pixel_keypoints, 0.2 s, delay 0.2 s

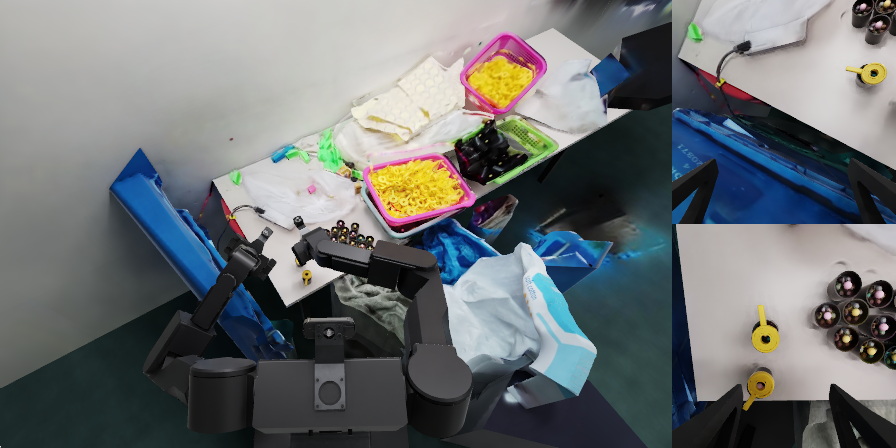R -86 96 1320, -16 30 94, 86 -44 28, 65. L -251 90 1238, -2 -8 100, 80 60 7, 99. Camera 1301, 1 -52 -86

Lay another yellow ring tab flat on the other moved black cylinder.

done
